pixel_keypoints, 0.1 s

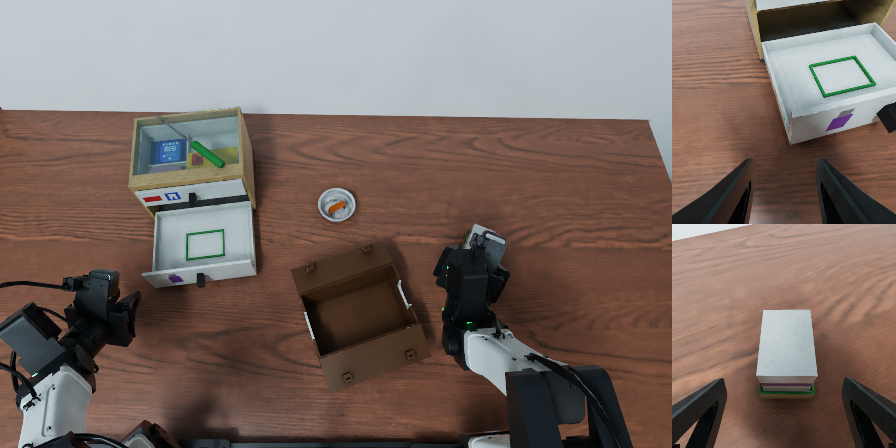R 266 65 861, 37 -44 82, 90 38 -20, 75. L -381 132 810, 13 -44 89, 99 12 -8, 39. Camera 879, -1 -46 -89

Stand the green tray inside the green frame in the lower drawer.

R628604505613537506662569504 L250675500308611500275605500
